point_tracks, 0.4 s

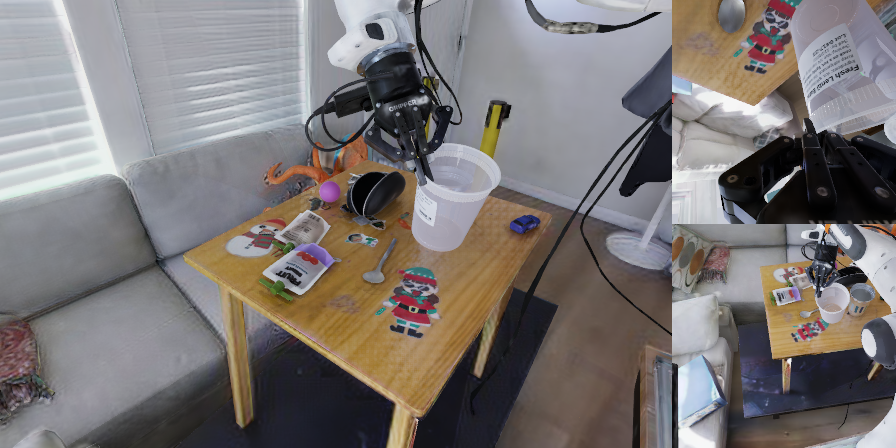R 123 -68 538, 29 95 -6, 96 -29 1, 6. Camera 429, 1 -85 -52
0: (397.7, 95.3, 0.544)
1: (414.8, 178.3, 0.538)
2: (432.5, 172.9, 0.538)

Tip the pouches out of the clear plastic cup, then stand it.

0: (390.0, 131.2, 0.585)
1: (417.1, 202.6, 0.552)
2: (429.7, 197.9, 0.554)
